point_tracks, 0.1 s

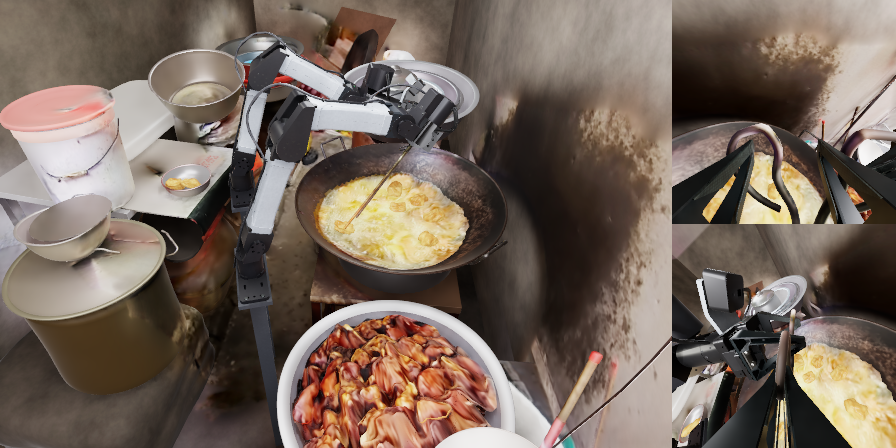R 225 -260 1179, 19 -31 93, 82 57 2, 7. L 264 -287 1246, 91 39 -13, -26 32 -91, 66. Camera 948, 0 -78 -63
0: (419.5, 131.9, 1.067)
1: (416.1, 123.9, 1.179)
2: (424.2, 129.6, 1.180)
10: (389.9, 107.2, 1.261)
11: (428.1, 124.2, 1.207)
12: (430.3, 120.9, 1.285)

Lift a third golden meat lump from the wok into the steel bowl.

0: (411.8, 136.6, 1.083)
1: (407.4, 127.7, 1.194)
2: (413.4, 132.0, 1.196)
10: (387.0, 113.2, 1.276)
11: (424.6, 130.0, 1.219)
12: (427.2, 126.4, 1.299)
